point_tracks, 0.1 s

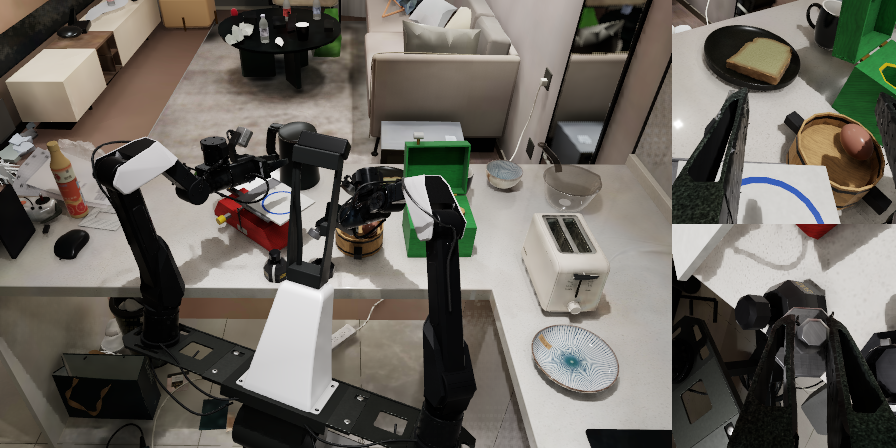R -36 5 1361, -75 24 61, 66 38 65, 12. L -144 -164 1349, 78 -32 54, 62 25 -74, 54. Camera 1003, -1 -77 -63
0: (358.2, 214.0, 1.287)
1: (317.6, 223.6, 1.350)
2: (326.0, 228.3, 1.371)
10: (237.8, 172.1, 1.284)
11: (287.3, 161.7, 1.321)
12: (271.5, 157.1, 1.376)

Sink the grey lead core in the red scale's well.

0: (360.9, 208.9, 1.297)
1: (319.4, 217.3, 1.356)
2: (324.0, 221.3, 1.369)
10: (237.8, 172.1, 1.284)
11: (287.4, 161.7, 1.321)
12: (271.4, 157.0, 1.377)
